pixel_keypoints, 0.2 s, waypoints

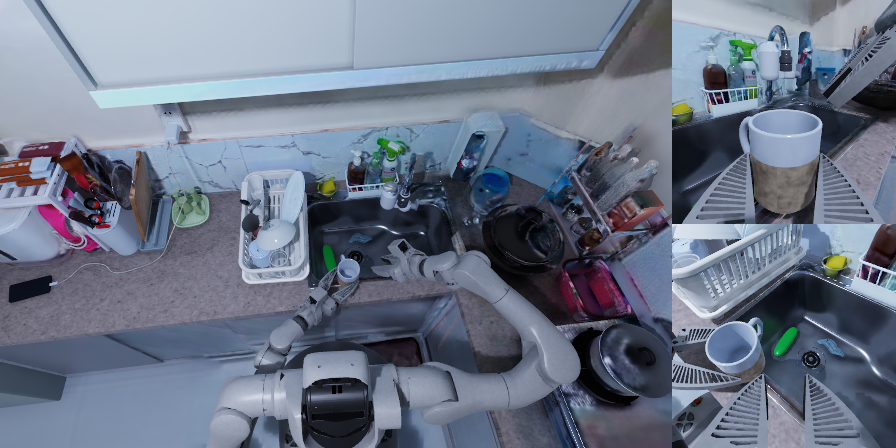R 153 140 1228, -45 6 89, 70 -60 39, 45. L 39 191 1279, 62 -52 58, 77 54 -34, 79. Camera 1462, -1 -52 -85

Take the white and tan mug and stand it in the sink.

R560553491532562491546540493 L493604505523583506505562502
